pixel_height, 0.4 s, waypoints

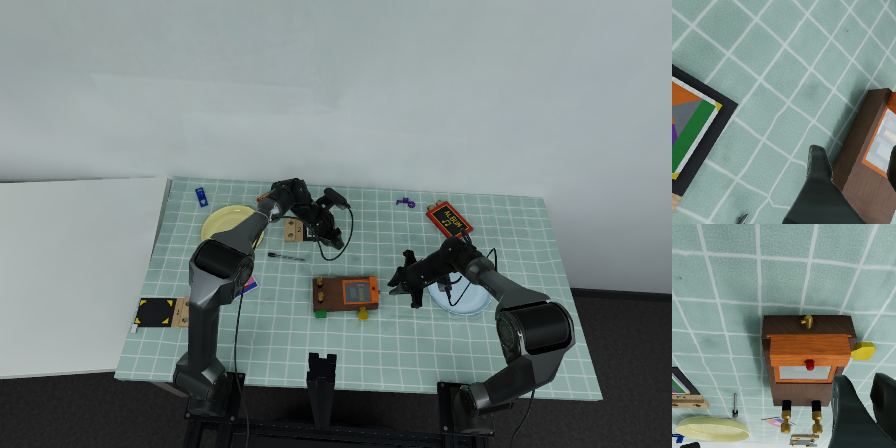R 174 927 385, -49 87 -2, 4 0 -100, 16. L 22 911 515, 48 87 -7, 50 -35 -79, 43. Camera 1025, 2 85 53, 100 -3 0

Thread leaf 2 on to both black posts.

R395291095499499500501 L319230092516521498514
